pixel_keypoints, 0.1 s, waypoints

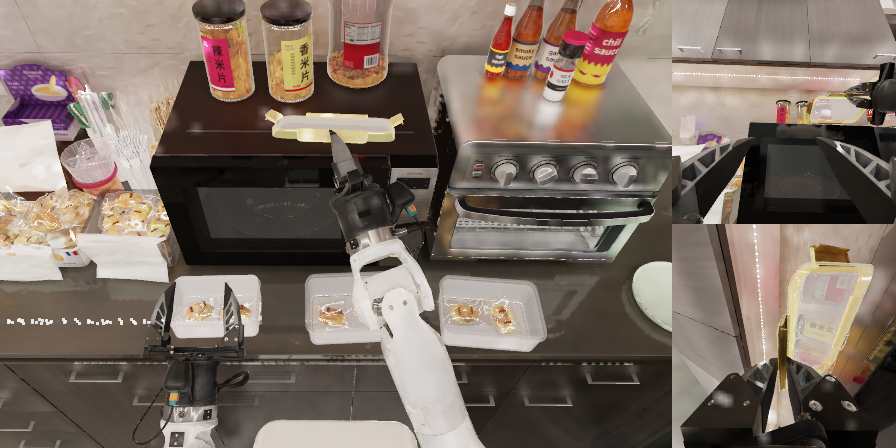R -3 -132 727, -32 -92 23, 2 23 97, 5. L -210 101 725, 1 -97 22, 100 0 -2, 76. Camera 854, 1 -66 -75

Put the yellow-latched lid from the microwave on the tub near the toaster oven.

R531510458504396462505403456 L365717500406601509346595514
